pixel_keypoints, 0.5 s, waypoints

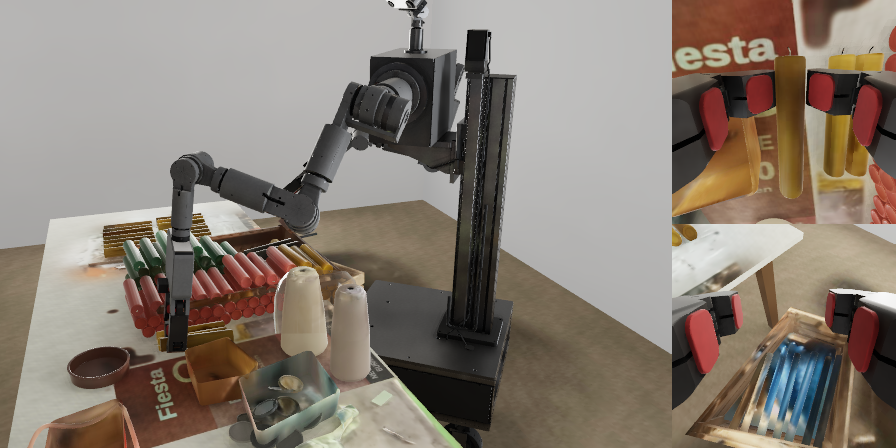R -208 -124 2634, -69 52 50, 39 -32 86, 106. L -400 306 1551, -13 94 30, -27 -33 91, 3. Base. Head 44 48. Camera 863, 0 -94 -34

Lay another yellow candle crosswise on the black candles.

R470432500 L341598494338662493338668497 B500500500
